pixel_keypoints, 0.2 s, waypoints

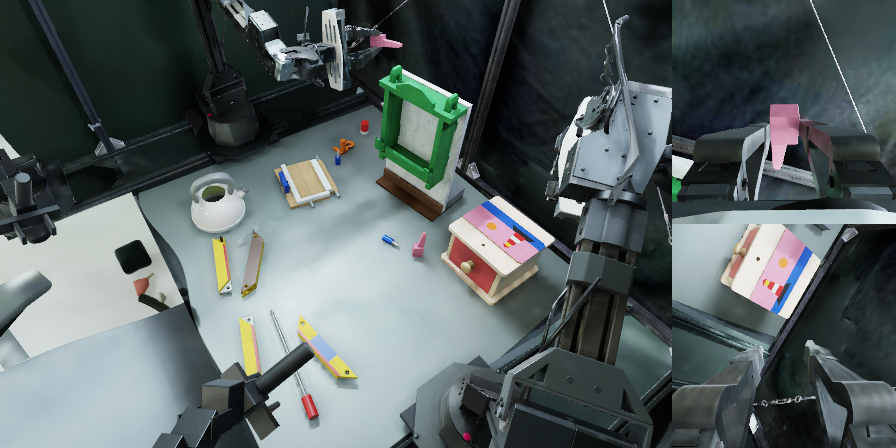R 308 -55 618, 18 26 95, 32 -93 19, 30. L 83 -383 930, 82 -40 42, -12 -82 -56, 21. Camera 794, -1 -65 -76

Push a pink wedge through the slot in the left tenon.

R750388500715468499723416501 L487258495536229494536244483
